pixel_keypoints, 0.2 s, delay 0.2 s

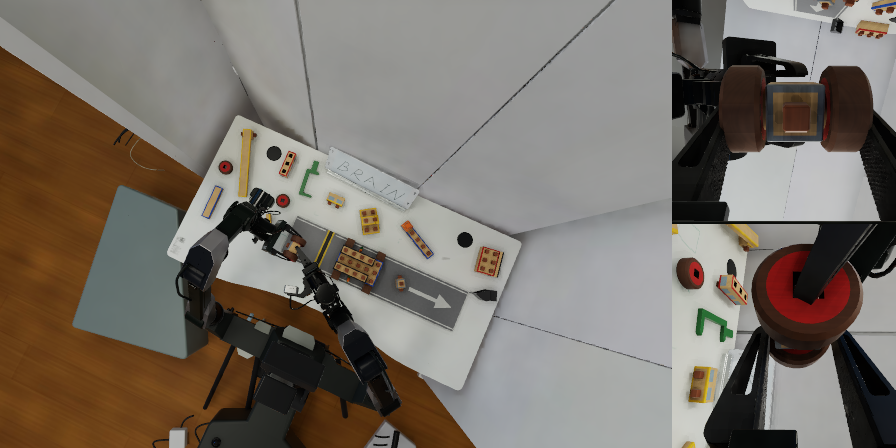R -118 88 1212, -54 -81 22, 2 -28 -96, 44. L -138 75 1211, 76 52 39, 45 -85 26, 76. Camera 1430, 0 -11 -99

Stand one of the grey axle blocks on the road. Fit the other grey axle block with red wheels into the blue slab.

R481585503462538486462536520 L426506500461524496453545505
